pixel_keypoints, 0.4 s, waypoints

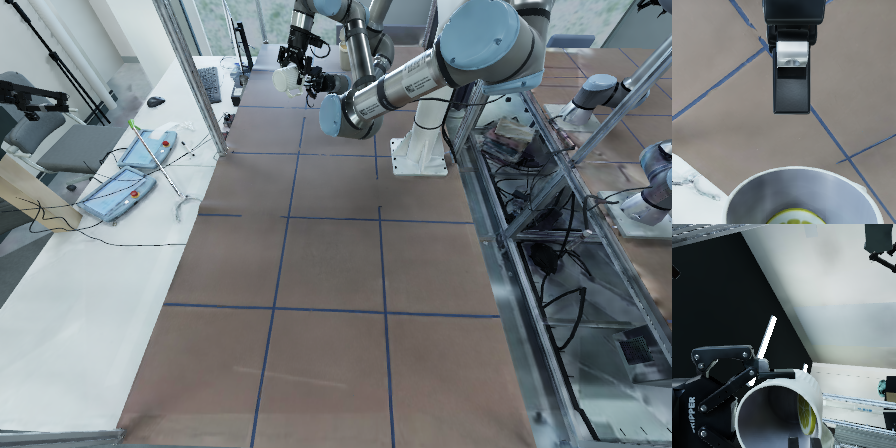R -128 -583 1187, -55 36 -75, -26 78 56, 11. L -175 -552 1110, -29 81 51, 79 50 -35, 81. Camera 1024, 0 -56 -83

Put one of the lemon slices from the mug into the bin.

R486291496469287499468293493 L463234505464291502446280497
